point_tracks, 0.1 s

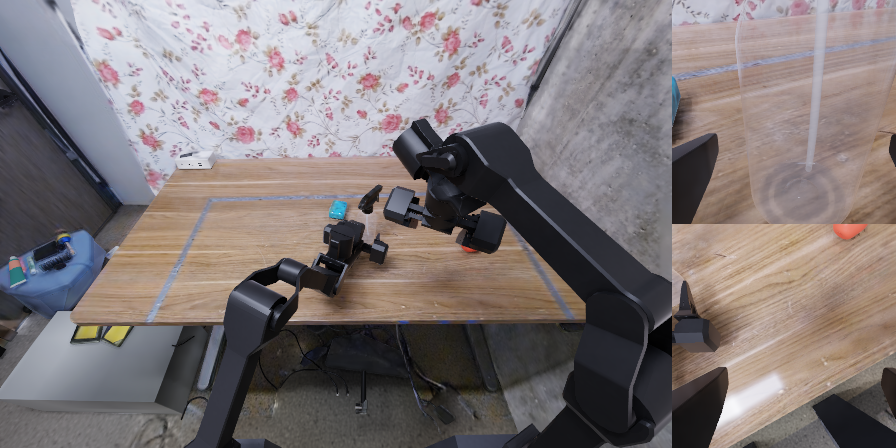R 194 15 517, 24 35 91, 87 32 -36, 76. L 83 24 804, 45 -46 76, 89 31 -34, 85. Camera 644, -2 -69 -72
0: (443.8, 206.5, 0.409)
1: (412.1, 223.7, 0.535)
2: (462.2, 240.3, 0.500)
10: (347.0, 253.7, 0.712)
11: (380.3, 237.6, 0.786)
12: (347.9, 226.4, 0.822)

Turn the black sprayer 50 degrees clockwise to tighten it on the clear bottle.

0: (443.7, 206.5, 0.409)
1: (412.2, 223.7, 0.535)
2: (462.1, 240.3, 0.500)
10: (344.9, 255.9, 0.702)
11: (378.9, 239.3, 0.776)
12: (345.9, 227.9, 0.812)
